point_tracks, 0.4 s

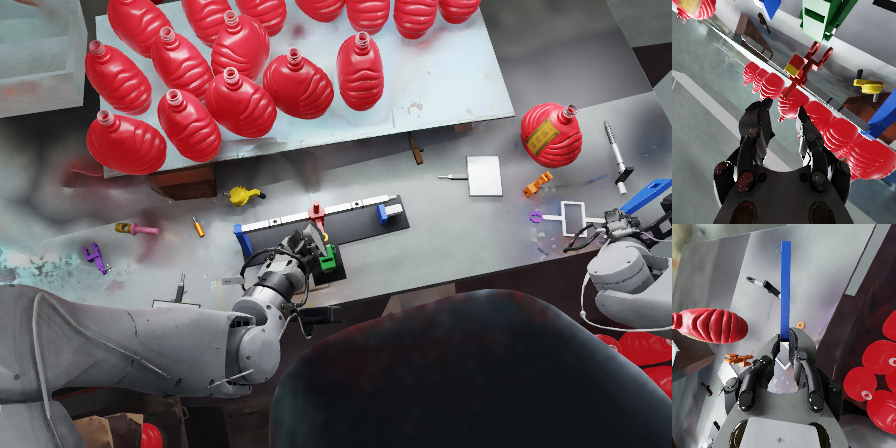R 535 -10 1012, 40 -43 81, 54 82 17, 12. L -50 19 902, 35 -65 68, -81 15 56, 31. Camera 1042, 0 -32 -95
0: (622.6, 248.6, 0.915)
1: (617.1, 211.6, 1.009)
2: (624.7, 225.5, 1.014)
10: (275.5, 287.3, 0.821)
11: (294.3, 237.1, 0.917)
12: (318.0, 233.0, 0.888)

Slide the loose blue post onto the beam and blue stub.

0: (601.0, 249.8, 0.897)
1: (600.0, 213.5, 0.990)
2: (601.4, 223.2, 0.997)
10: (256.8, 286.0, 0.842)
11: (289.0, 239.9, 0.934)
12: (306.4, 233.2, 0.896)
